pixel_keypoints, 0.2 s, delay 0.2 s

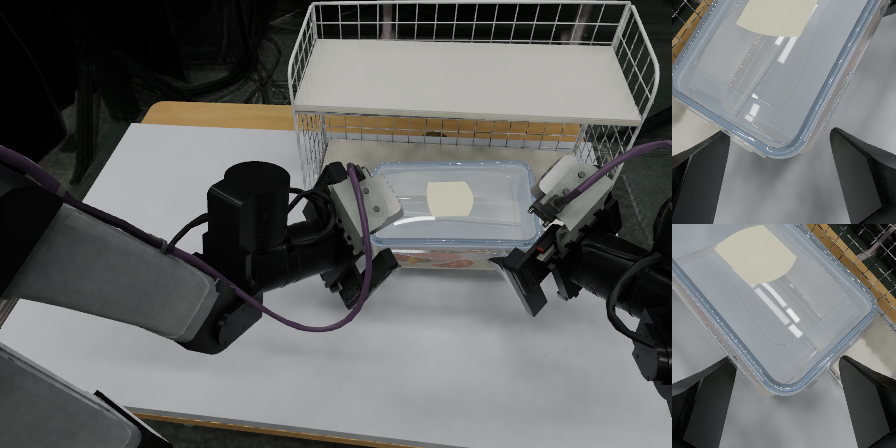R 212 13 577, -53 -42 73, 69 -72 9, 84. L 49 17 607, 82 -24 52, 45 83 -33, 79. Camera 563, -6 -65 -76

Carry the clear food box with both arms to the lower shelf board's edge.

R777588480643561467695458470 L462545480571552471534448466
